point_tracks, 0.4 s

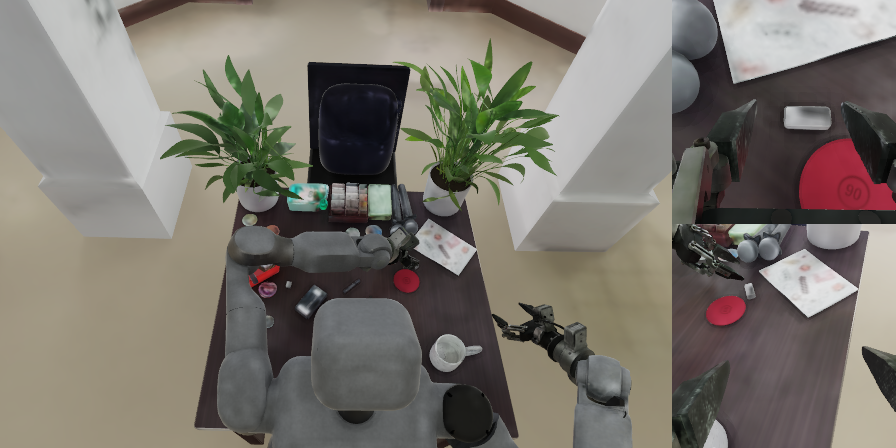R 477 240 1149, -33 -31 89, 92 -31 24, 88. L 259 106 1403, 52 9 85, 57 71 -42, 57. Camera 1286, 2 -56 -83
0: (539.9, 333.4, 1.042)
1: (490.5, 316.8, 1.136)
2: (522.4, 302.9, 1.162)
10: (398.3, 254.0, 1.301)
11: (419.3, 263.4, 1.387)
12: (404.7, 246.8, 1.420)

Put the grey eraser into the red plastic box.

10: (400.4, 255.0, 1.309)
11: (421.1, 264.8, 1.395)
12: (406.8, 247.9, 1.428)
